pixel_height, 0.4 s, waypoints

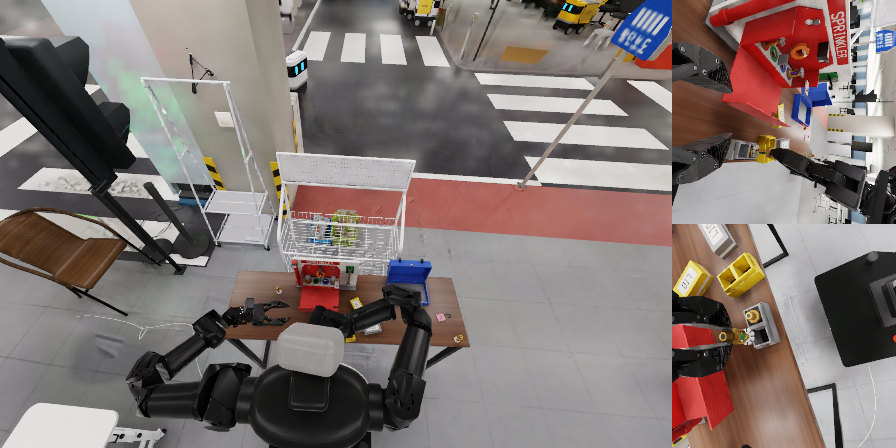R -49 1183 357, 3 98 21, -93 -5 35, 15. L -203 1183 412, 91 36 21, 23 -2 -97, 52. Camera 1357, 1 79 62, 100 -1 0

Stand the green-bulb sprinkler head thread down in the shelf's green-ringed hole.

R327311245484513542485 L307311230507498470494
